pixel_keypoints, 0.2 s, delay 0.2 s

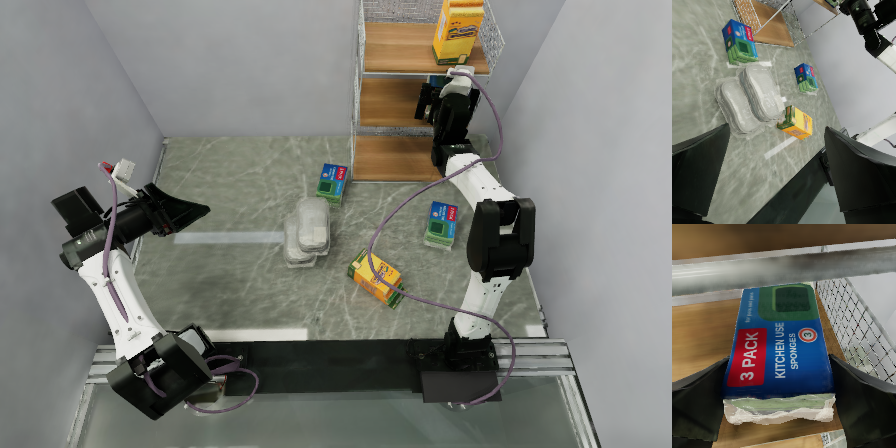R 282 -326 966, 17 -82 55, 99 15 -8, 85. L -295 -31 760, 66 -53 53, 60 -3 -80, 84. Camera 951, 1 -51 -86

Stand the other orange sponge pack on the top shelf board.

R605367489584317489627323489 L305526500367475496353480503
